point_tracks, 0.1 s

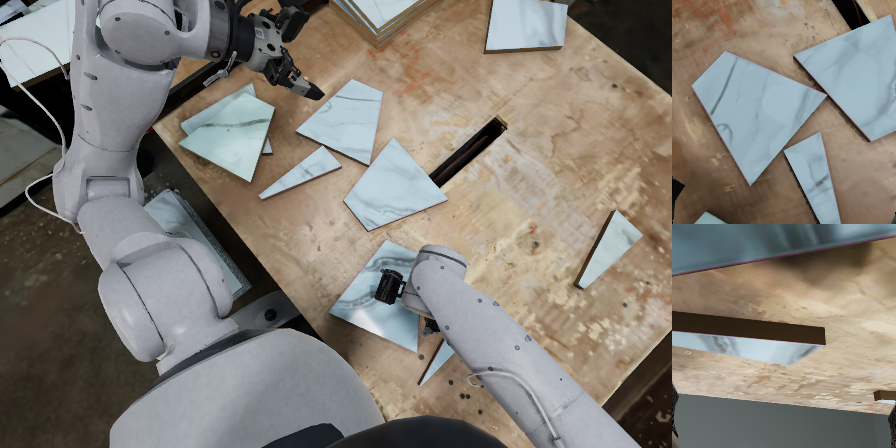R 232 172 684, 33 35 88, 36 -91 22, 121. L -35 -266 513, 81 -6 59, 23 94 -23, 121. Camera 755, 0 -24 -97
0: (439.5, 294.6, 0.579)
1: (432.5, 334.4, 0.668)
2: (450.5, 272.4, 0.700)
10: (243.1, 40.7, 0.442)
11: (324.4, 98.3, 0.497)
12: (305.8, 27.6, 0.529)

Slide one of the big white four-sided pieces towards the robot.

0: (438.7, 294.4, 0.580)
1: (432.8, 331.6, 0.671)
2: (449.1, 274.3, 0.700)
